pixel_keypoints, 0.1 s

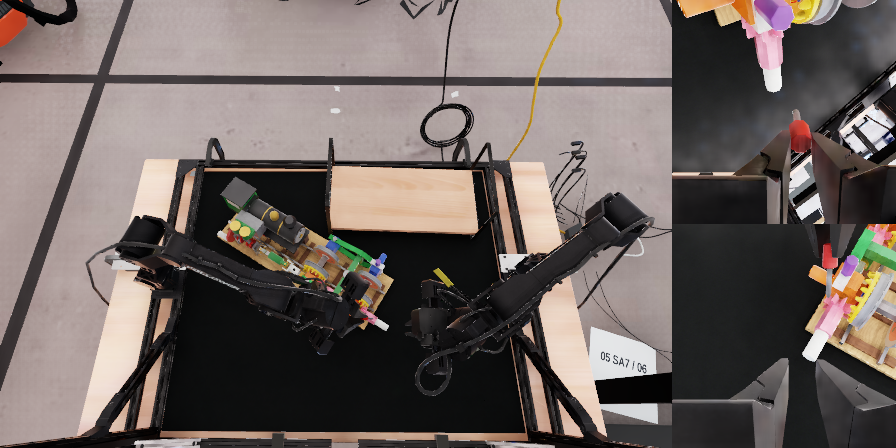R 156 223 859, -64 27 72, 2 -93 36, 14. L 54 205 888, 70 25 67, 49 -85 -19, 10. Camera 1043, -1 -41 -91

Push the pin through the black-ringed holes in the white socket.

R620649500573667501572646499 L481624498521627504516639501
